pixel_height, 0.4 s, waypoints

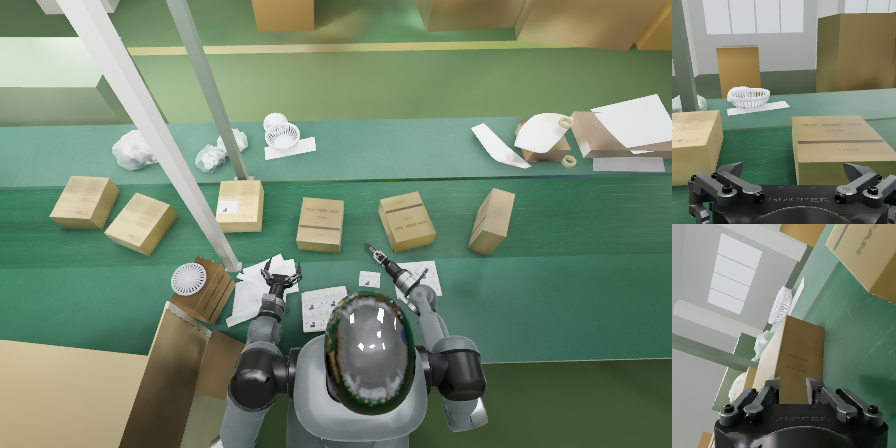R 122 1240 602, -61 16 77, 38 92 11, 27. L -187 1176 518, 11 26 96, 99 3 -12, 102. Camera 1336, 0 87 49, 100 0 0

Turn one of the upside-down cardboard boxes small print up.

R359240090494501521499
